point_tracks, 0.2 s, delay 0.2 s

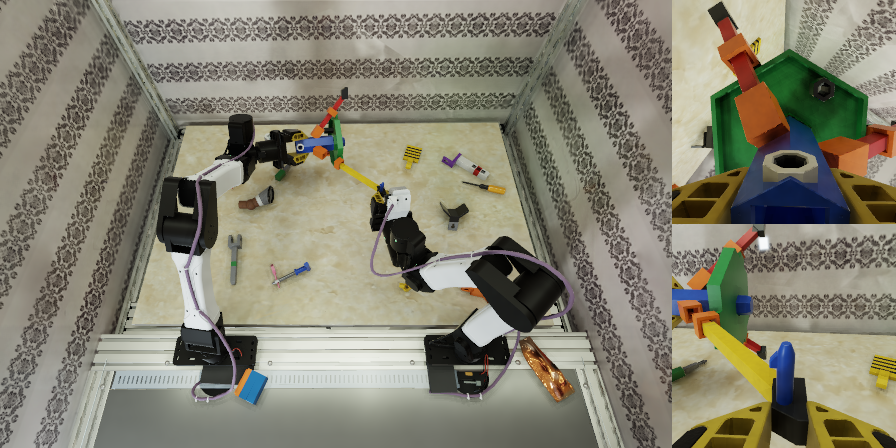R 119 -69 938, -19 -81 56, 98 -12 16, 17. L -89 -217 1024, 89 -24 39, -5 -90 -42, 38. Camera 966, -2 -49 -87
0: (396.1, 235.9, 0.871)
1: (375.8, 197.7, 0.935)
2: (389.7, 196.1, 0.941)
10: (261.8, 152.6, 0.976)
11: (302.8, 135.1, 1.011)
12: (304.7, 156.0, 1.036)

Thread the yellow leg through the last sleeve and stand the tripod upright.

0: (395.2, 234.9, 0.871)
1: (376.0, 196.7, 0.936)
2: (387.9, 195.3, 0.941)
10: (261.8, 152.6, 0.976)
11: (303.4, 142.1, 1.019)
12: (304.1, 149.2, 1.028)
